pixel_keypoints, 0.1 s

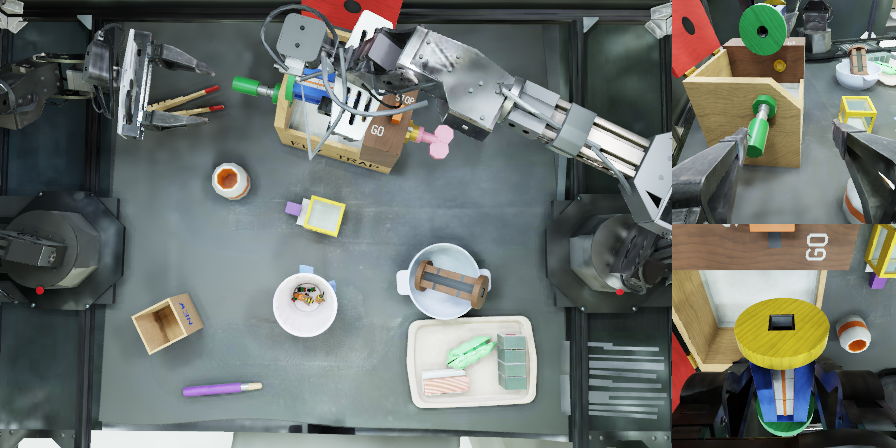R -9 -183 711, -42 -8 91, -28 96 -5, 38. L -194 -187 749, 99 11 10, -11 99 -6, 63. Camera 910, 0 -6 -100

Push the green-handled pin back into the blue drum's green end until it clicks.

R534281500497284499489325501 L286293506366351503372265505
